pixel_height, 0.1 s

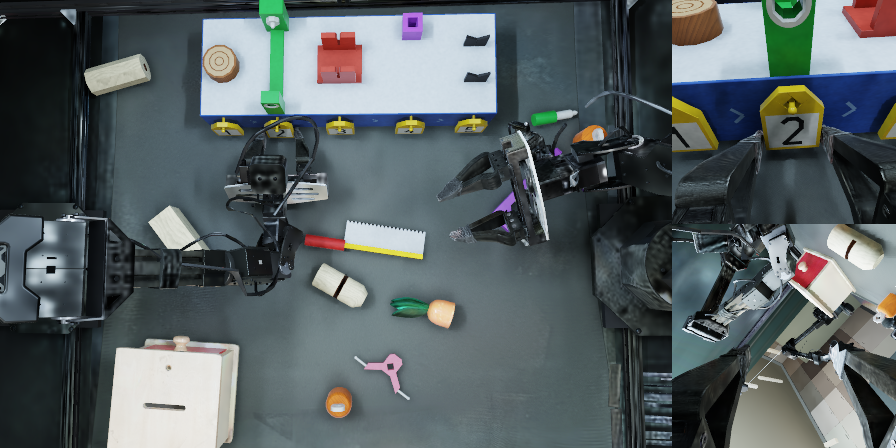R 106 701 69, -94 20 -26, 33 65 -68, 60. L -136 843 210, 0 31 95, 100 0 0, 42. Camera 868, -6 99 8, 100 6 0

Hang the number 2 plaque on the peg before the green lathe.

R452214170501500500499 L281135025500500500492
